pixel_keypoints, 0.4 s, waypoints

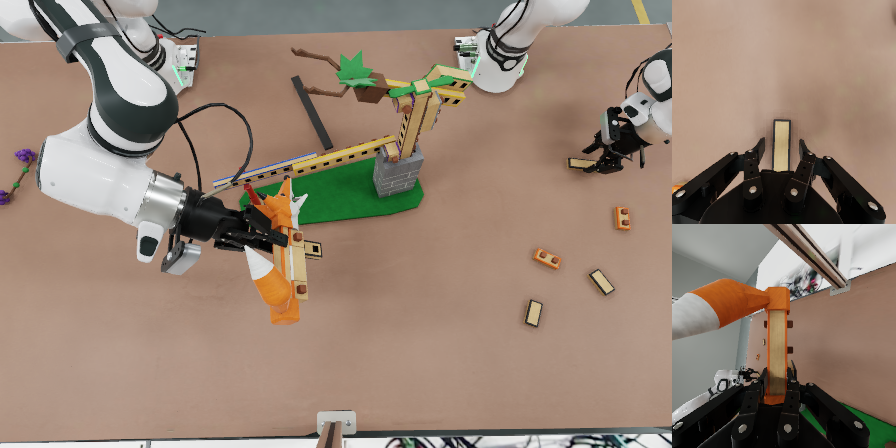R -106 34 703, 80 34 50, -60 40 69, 31. L 713 -179 1130, -23 29 93, 15 -93 32, 58. Camera 1046, -2 -34 -94

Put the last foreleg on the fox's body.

R376494499443526516438532485 L781379514743394511745425513
